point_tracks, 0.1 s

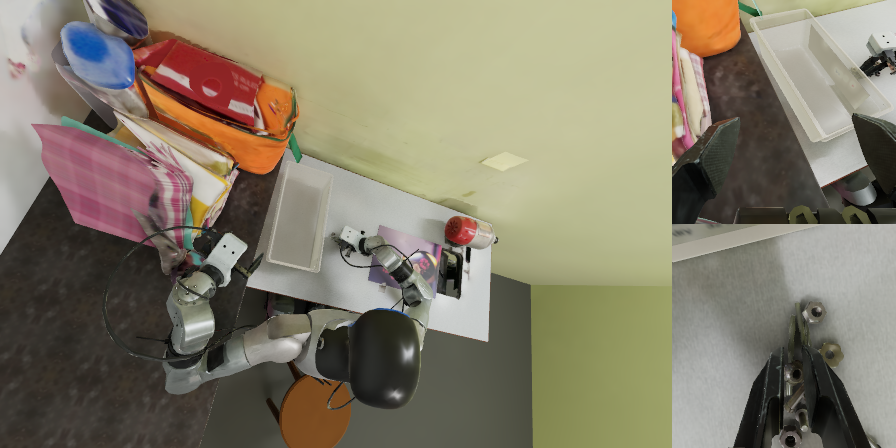R 16 66 905, -70 -3 71, 38 -86 34, 11. L -216 50 585, 27 -46 84, 79 61 8, 82. Camera 864, 31 -22 -93
0: (366.4, 245.0, 0.820)
1: (338.9, 246.0, 0.900)
2: (342.1, 238.4, 0.910)
10: (208.7, 277.9, 0.483)
11: (262.2, 258.1, 0.589)
12: (226.8, 232.0, 0.581)

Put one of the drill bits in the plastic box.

0: (364.8, 245.6, 0.829)
1: (337.8, 246.4, 0.909)
2: (340.9, 239.1, 0.920)
